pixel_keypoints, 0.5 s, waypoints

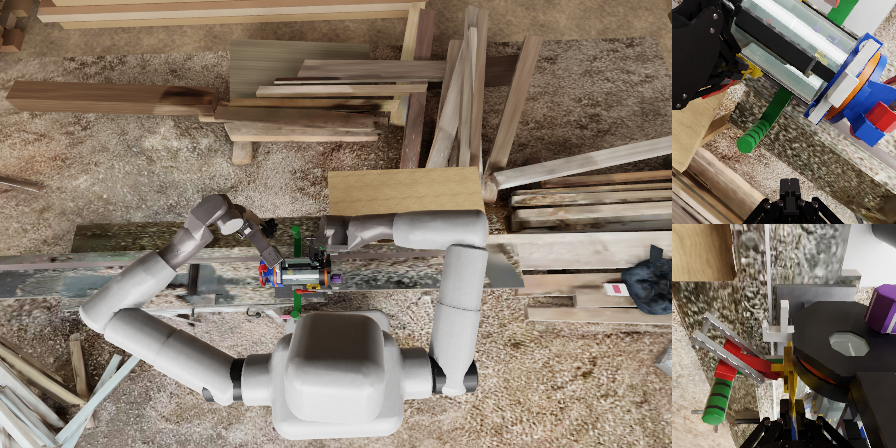R -81 92 1174, -33 30 89, 2 95 -31, 4. L -197 35 1136, 25 26 93, -77 63 4, 0. Camera 1349, -1 -32 -95

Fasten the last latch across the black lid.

R486530502475535504475553500 L419502500434520500439514500
